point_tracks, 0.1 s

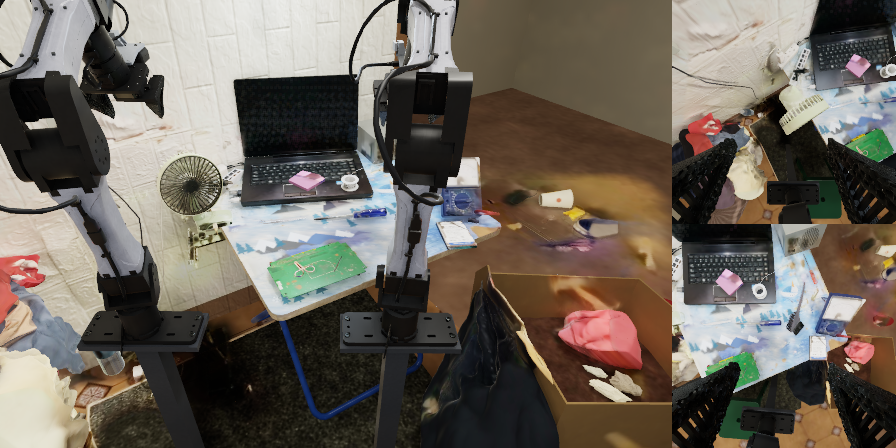R 140 -208 849, -2 47 88, 100 -6 6, 94. L -384 -216 827, 0 44 90, 100 1 -1, 94. Camera 625, 0 -81 -59
0: (418.7, 71.0, 0.743)
1: (378.3, 119.9, 0.846)
2: (435.4, 117.3, 0.852)
10: (105.5, 62.9, 0.719)
11: (165.3, 111.6, 0.827)
12: (106.1, 111.2, 0.827)

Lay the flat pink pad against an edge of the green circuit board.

0: (402.9, 77.5, 0.782)
1: (364.8, 124.8, 0.881)
2: (418.5, 119.9, 0.894)
